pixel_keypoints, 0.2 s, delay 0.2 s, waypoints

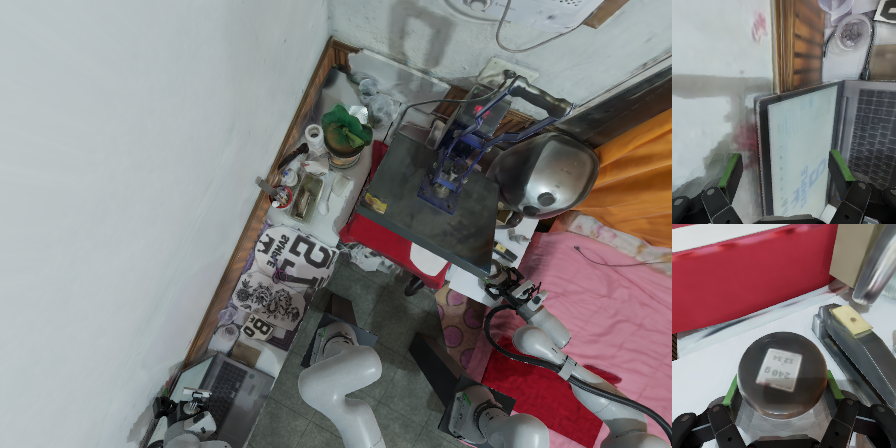R 618 184 1308, -55 -69 48, 80 -60 5, 83. L -504 545 1054, -44 -24 87, 79 36 50, 91. Camera 1319, 0 -4 -100

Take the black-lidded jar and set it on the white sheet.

R676603505647575508658561505 L344797493360761494326754495
